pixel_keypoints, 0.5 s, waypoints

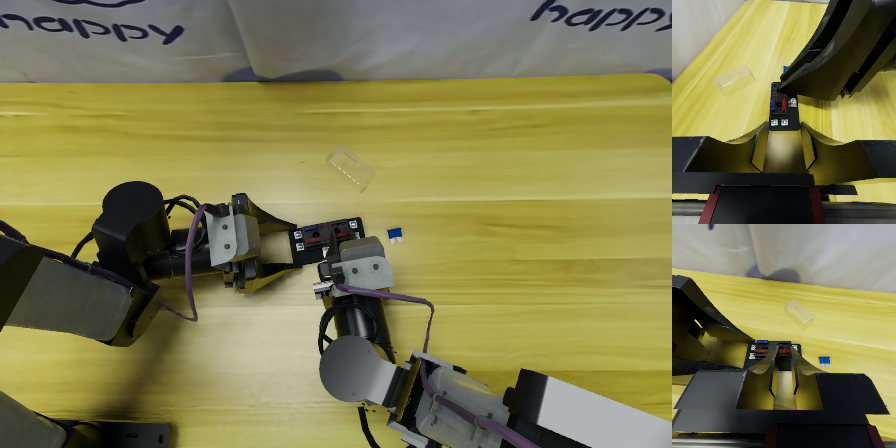R 8 17 602, -18 -91 37, 98 -19 2, 18. L -60 29 623, 96 -10 26, 17 96 -23, 50. Camera 629, -1 -23 -97

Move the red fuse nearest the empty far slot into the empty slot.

R522657463493513453512509456 L360550501457561507450501501
